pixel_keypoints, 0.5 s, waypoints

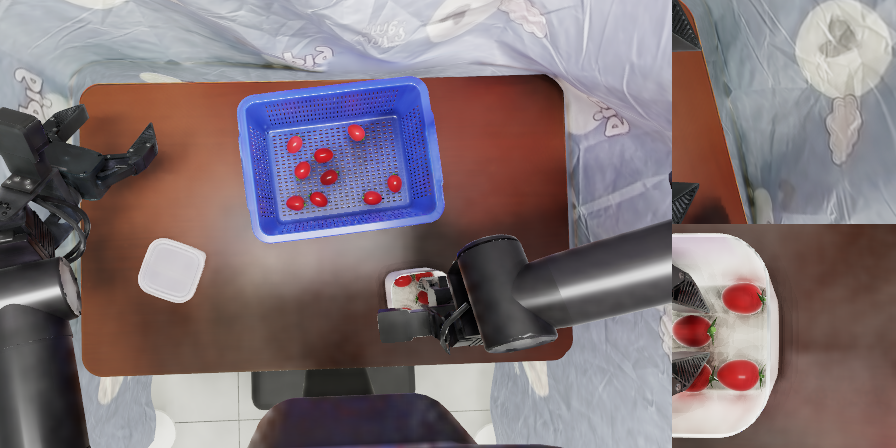R 180 146 761, -4 3 100, -10 -99 2, 35. L -344 -177 619, 17 -76 62, 96 26 5, 103. Camera 788, 3 -2 -100

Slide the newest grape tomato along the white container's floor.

R614628462594618468593603467
